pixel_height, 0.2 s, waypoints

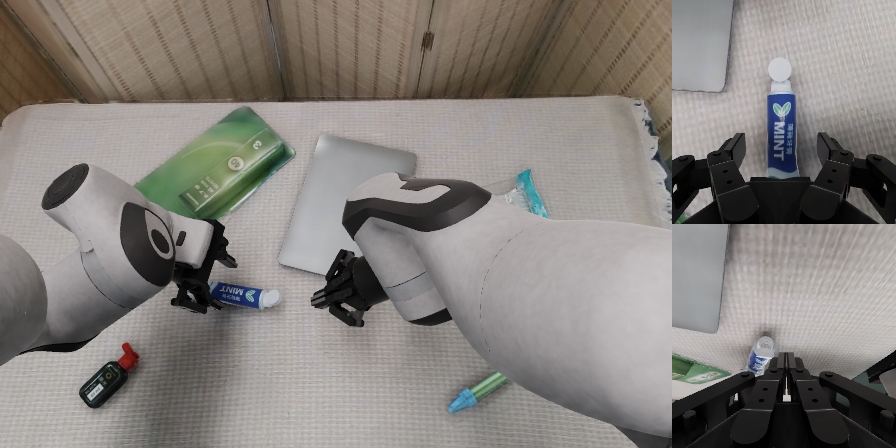R -47 764 206, -70 71 -8, 12 0 -99, 1. L -219 779 240, 33 94 -7, -20 -1 -98, 64. Camera 863, -3 91 41, 100 3 0

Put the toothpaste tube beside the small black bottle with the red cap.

R316298098500500500499 L227286072500500500499
